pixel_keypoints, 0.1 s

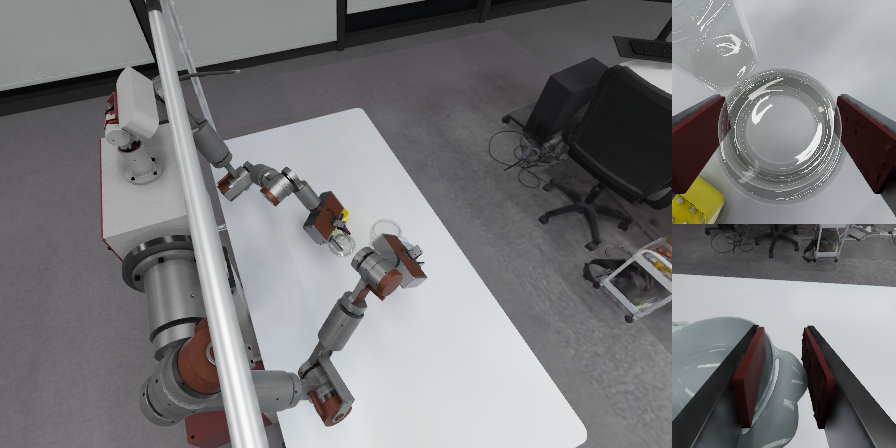R 241 109 1095, 60 9 80, 49 74 -45, 21. L 22 54 1242, 52 65 56, -37 76 -54, 62. Camera 1180, 0 -59 -81

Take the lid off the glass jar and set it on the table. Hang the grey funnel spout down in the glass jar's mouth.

R553537520573524508579534515 L486505546502549542509528534
